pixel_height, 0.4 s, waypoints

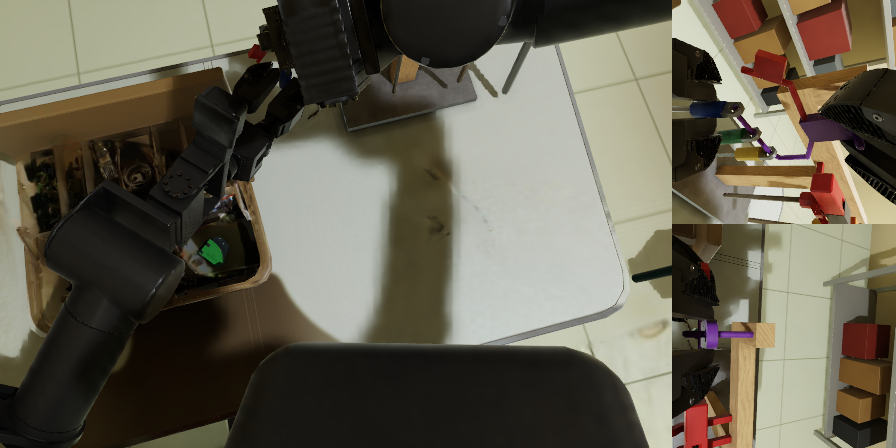R -34 515 359, -10 80 59, 96 -7 26, 26. L -72 634 354, 42 35 84, 86 13 -49, 15. Camera 780, 0 97 23, 100 0 0

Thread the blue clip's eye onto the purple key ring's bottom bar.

R306025265499500501474 L289080145500500497485
